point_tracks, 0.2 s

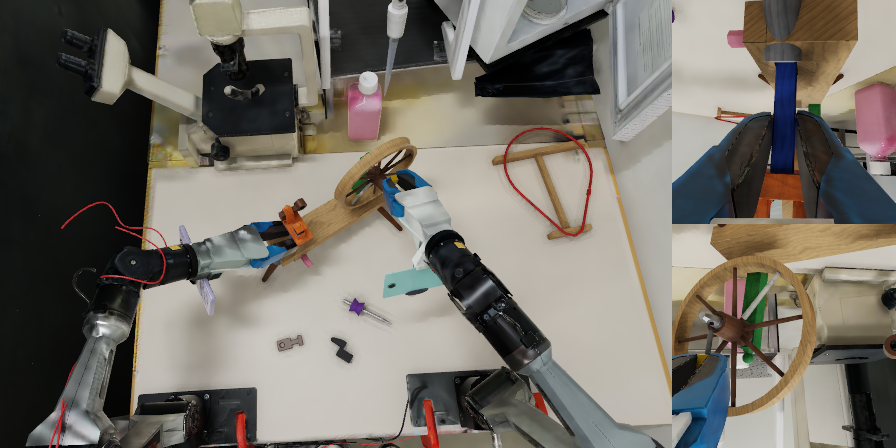R 106 -71 815, -27 -48 84, -96 23 -18, 10. L -81 22 867, 69 -13 71, -49 -81 33, 15. Camera 984, -1 -32 -95
0: (424.7, 215.4, 0.714)
1: (403.4, 182.6, 0.817)
2: (387.6, 186.3, 0.812)
10: (239.8, 246.2, 0.782)
11: (288.8, 228.1, 0.873)
12: (297.4, 243.3, 0.861)

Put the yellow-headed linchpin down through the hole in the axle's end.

0: (425.1, 215.7, 0.715)
1: (401.3, 183.6, 0.818)
2: (390.9, 186.0, 0.814)
10: (239.9, 246.1, 0.782)
11: (290.8, 231.2, 0.870)
12: (295.6, 239.8, 0.864)
